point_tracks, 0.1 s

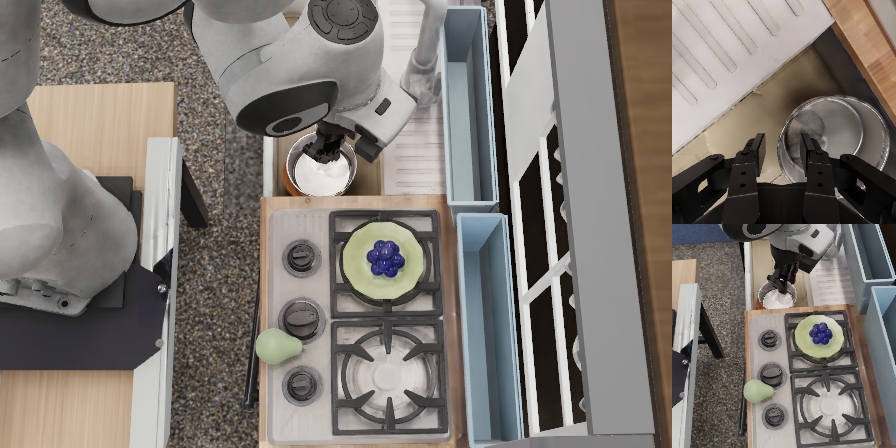R 7 -113 1135, 0 28 96, -60 77 -23, 32. Camera 1027, 0 -29 -96
0: (341.4, 103.0, 1.020)
1: (352.3, 126.1, 1.141)
2: (329.4, 154.6, 1.129)

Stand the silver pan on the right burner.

0: (341.5, 102.9, 1.020)
1: (345.3, 134.8, 1.137)
2: (336.4, 145.8, 1.132)
